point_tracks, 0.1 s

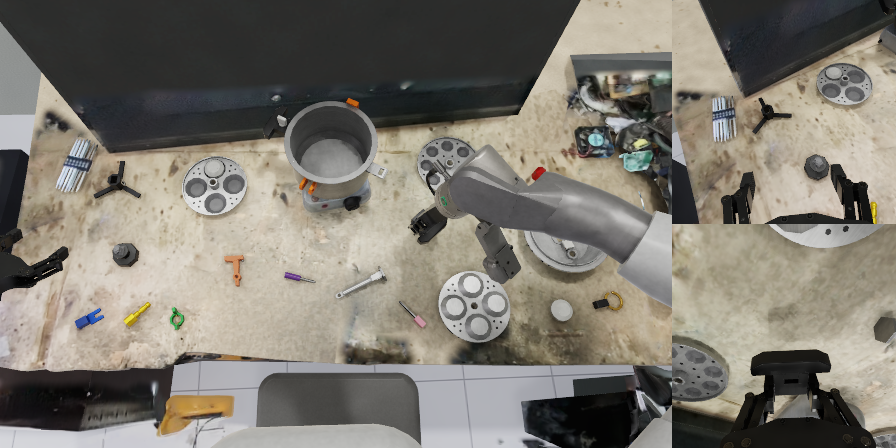R 151 -8 829, -15 17 97, -73 64 -22, 30. L -443 31 712, 28 -52 81, 94 34 -11, 72. Camera 849, 0 -34 -94
0: (450.0, 204.7, 0.712)
1: (433.5, 210.2, 0.834)
2: (413.5, 228.5, 0.823)
10: (-35.0, 296.8, 0.615)
11: (65.1, 255.7, 0.707)
12: (11.1, 234.6, 0.717)

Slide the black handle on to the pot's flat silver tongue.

0: (440.2, 180.2, 0.697)
1: (417.4, 196.4, 0.816)
2: (410.4, 204.9, 0.811)
